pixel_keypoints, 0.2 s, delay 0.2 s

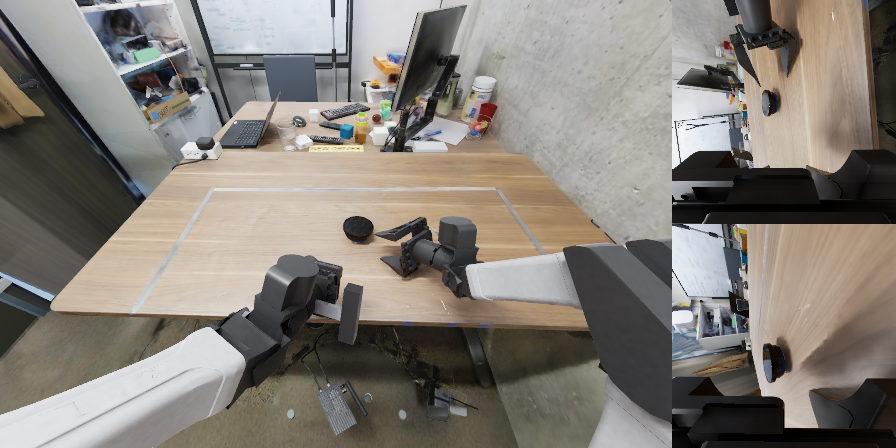R 121 61 613, -50 -22 84, 26 88 39, 74. L -61 101 509, 33 -18 93, -10 97 23, 55. Camera 532, -1 -69 -73

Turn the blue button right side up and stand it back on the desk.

R579550498540501491547549501 L441593476473577483474525470
